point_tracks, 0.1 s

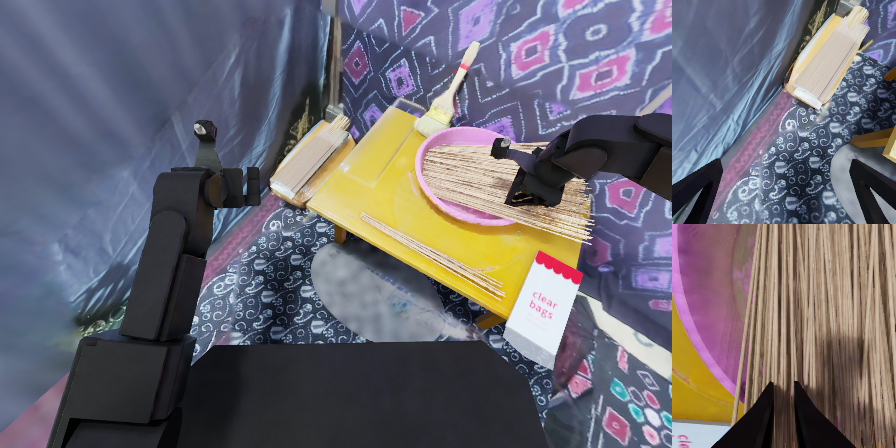R 349 -48 591, -16 42 90, 51 -74 44, 14. L -207 -77 580, -1 -20 98, 100 -1 1, 99. Base. Camera 805, 0 -50 -86
0: (563.0, 163.4, 0.484)
1: (509.9, 205.8, 0.584)
2: (514.2, 193.6, 0.599)
10: (202.9, 189.9, 0.462)
11: (260.0, 184.4, 0.580)
12: (198.4, 184.7, 0.579)
base: (0.000, 0.000, 0.000)

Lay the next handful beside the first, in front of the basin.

0: (567.8, 159.5, 0.476)
1: (513.3, 202.4, 0.577)
2: (517.1, 191.5, 0.590)
10: (203.0, 189.8, 0.462)
11: (260.2, 184.3, 0.580)
12: (198.1, 184.6, 0.579)
